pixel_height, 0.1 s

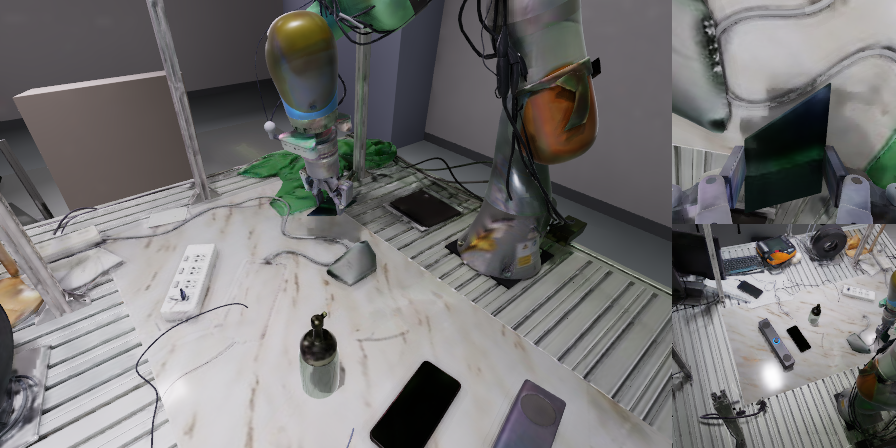R -13 470 731, 13 98 17, -79 0 62, 59. Camera 574, 0 58 81, 100 0 0

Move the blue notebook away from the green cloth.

R347221098501503499491
